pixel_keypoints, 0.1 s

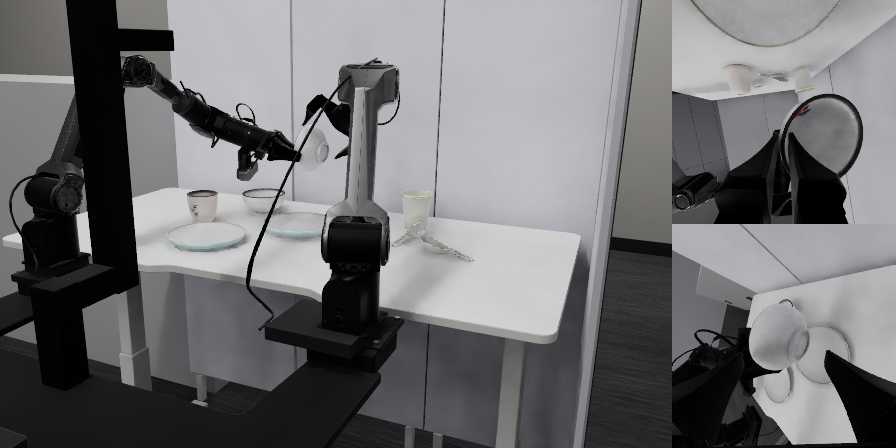R -27 -200 1450, -53 39 75, 71 69 14, 100. L -91 -158 1460, 93 36 -4, 21 -44 87, 11. Camera 426, 1 -96 -27

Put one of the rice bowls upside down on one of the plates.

R516329501469343501505398501 L413371500462396497459400503
